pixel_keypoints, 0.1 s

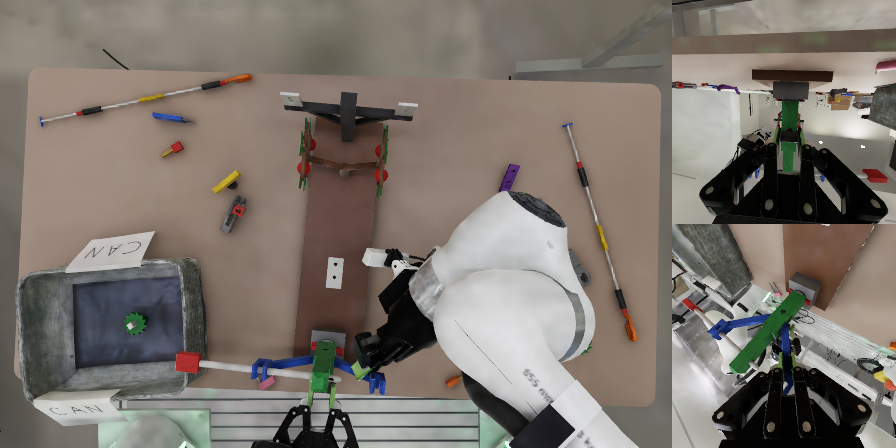R 43 213 667, -50 67 55, 78 7 62, 14. L -23 270 742, 10 -96 27, -99 -10 3, 30. Camera 852, -2 -2 -100

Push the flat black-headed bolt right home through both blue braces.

R576650501523718506533716494 L478851502479732501491734503
